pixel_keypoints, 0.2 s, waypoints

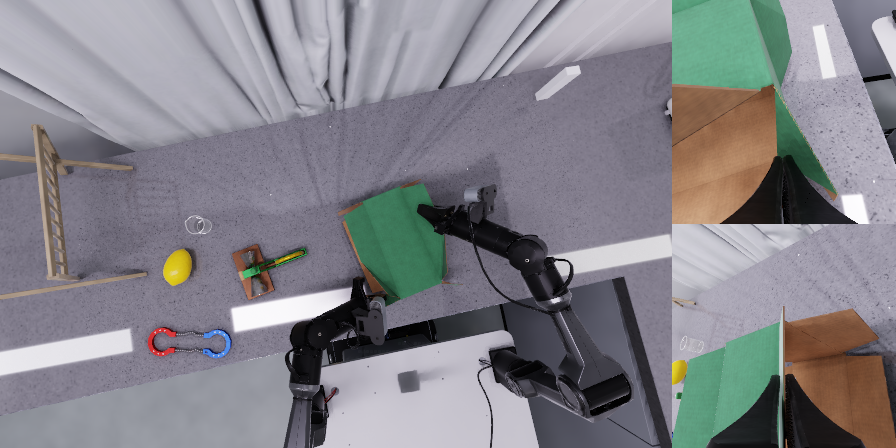R 200 -34 703, -74 -38 56, 66 -22 72, 3. L 110 179 754, 72 -19 67, 11 98 15, 0. Camera 867, 0 -8 -100

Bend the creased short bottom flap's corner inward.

R637508511585479518589477510 L505662480541636477541623479
